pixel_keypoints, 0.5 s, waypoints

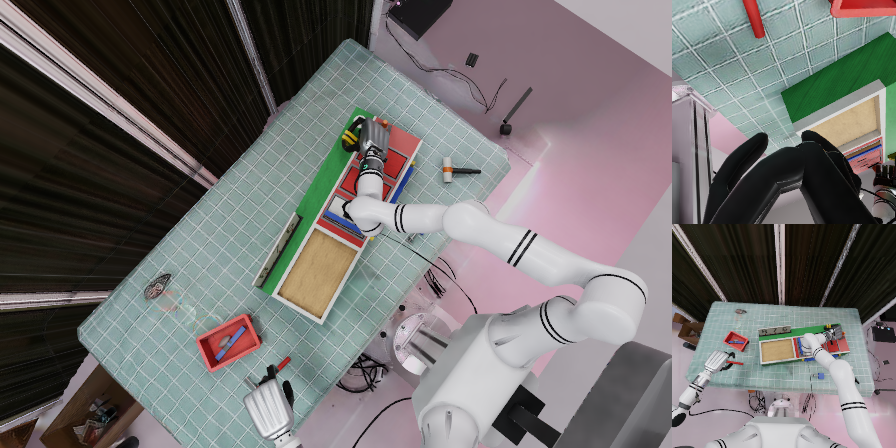R 30 -234 1061, -78 -29 56, 44 -88 16, 22, tips -22 92 120, -43 110 149, -31 77 82, -45 76 74, -65 69 67. L -126 356 917, 33 -38 86, -54 -82 -16, 27, tips 19 95 117, 46 117 143, 39 79 96, 49 70 65, 58 73 48. Camera 1123, -1 -15 -99

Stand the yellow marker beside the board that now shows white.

R541393467500393470502383467t500500500l500500500 L420791500440715499453742501t500500499i500500500r500500500
